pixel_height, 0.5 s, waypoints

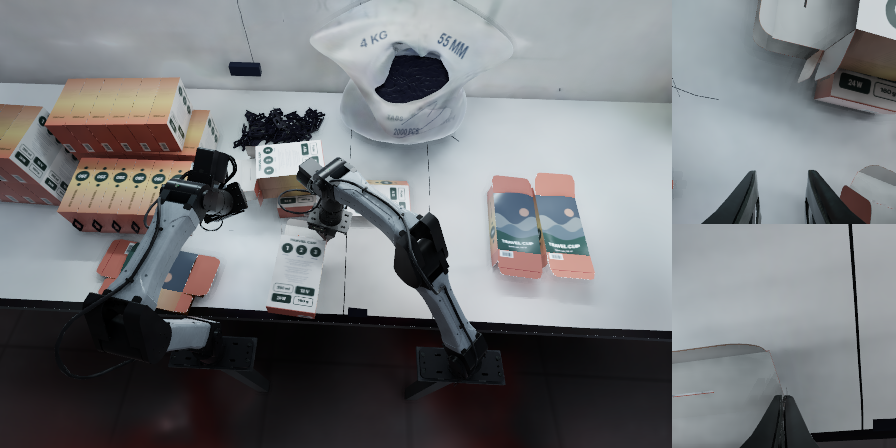R -28 881 464, -11 99 -11, 96 8 -27, 1. L -256 778 499, 6 87 48, 93 -22 28, 25. Camera 987, 0 87 50, 100 1 0

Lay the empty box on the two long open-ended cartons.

R328237115499499502499 L234205209500500500501
